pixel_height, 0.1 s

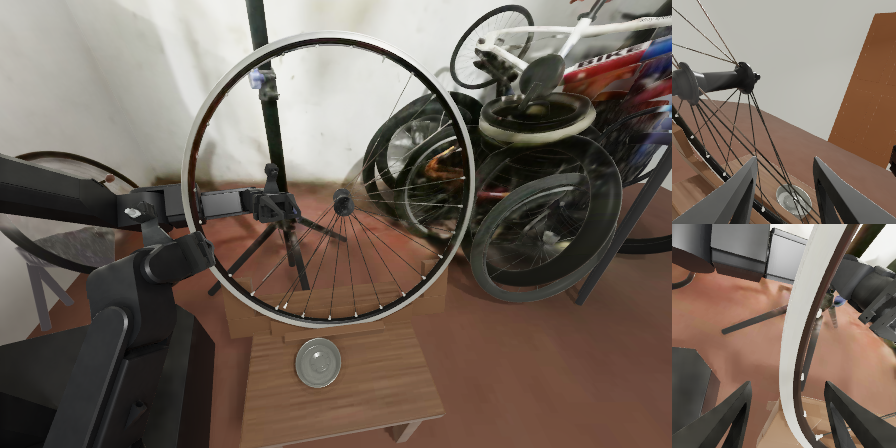R -273 359 322, -8 58 81, 92 -28 29, 57. L -102 350 438, 66 -24 -71, -75 -28 -59, 43. Camera 588, 1 65 76, 100 -2 0

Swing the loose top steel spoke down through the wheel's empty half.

R195251239501501500502 L289211245500500499501
